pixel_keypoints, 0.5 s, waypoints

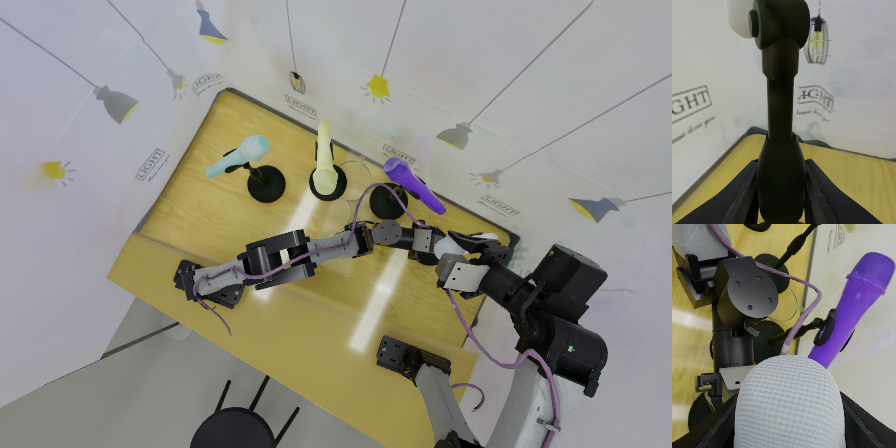R 221 45 552, -48 -49 72, 22 -87 -44, 50. L 286 55 726, 99 16 -2, -16 98 -10, 24. Camera 856, 0 -10 -99

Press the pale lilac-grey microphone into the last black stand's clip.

R673589544619540530624522563 L563522505608541507609530504
